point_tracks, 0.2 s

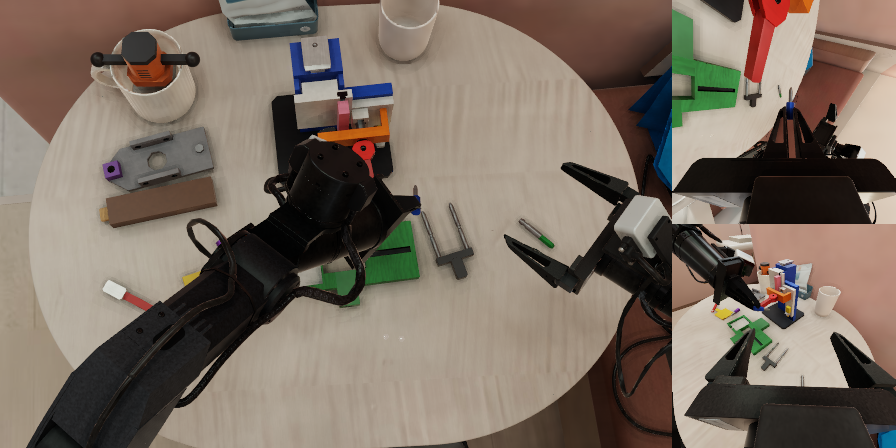R 224 -16 766, -76 -54 35, 63 -75 21, 96. L 81 -18 797, 69 -20 70, 48 -59 -65, 10. Camera 910, 0 -26 -97
0: (652.4, 273.3, 0.724)
1: (516.4, 250.6, 0.754)
2: (578.9, 168.7, 0.778)
10: (334.3, 229.8, 0.713)
11: (417.4, 198.9, 0.787)
12: (402.5, 215.5, 0.807)

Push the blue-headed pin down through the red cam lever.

0: (652.5, 273.3, 0.723)
1: (516.3, 250.7, 0.754)
2: (579.1, 168.5, 0.778)
10: (319.2, 210.0, 0.700)
11: (401.4, 182.6, 0.778)
12: (395.1, 197.9, 0.788)
